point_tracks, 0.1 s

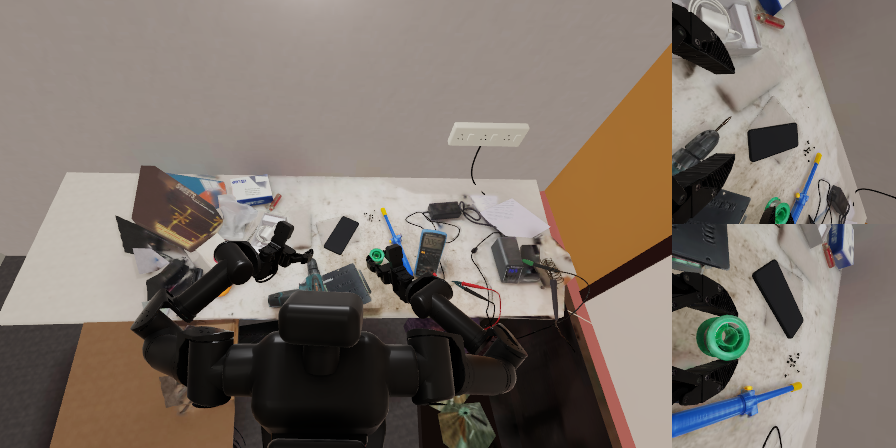R 156 124 1414, -30 -34 89, 94 -28 20, 55. L -132 74 1341, 38 -19 91, 85 46 -26, 97. Camera 1322, 2 -51 -86
0: (390.3, 270.7, 1.307)
1: (367.8, 259.4, 1.407)
2: (385.8, 253.4, 1.422)
10: (282.8, 252.9, 1.232)
11: (313.1, 252.2, 1.326)
12: (286.5, 236.7, 1.356)

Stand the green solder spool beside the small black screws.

0: (390.0, 269.7, 1.307)
1: (370.0, 257.5, 1.408)
2: (383.2, 253.2, 1.419)
10: (282.8, 252.9, 1.232)
11: (313.0, 252.1, 1.326)
12: (286.5, 236.7, 1.356)
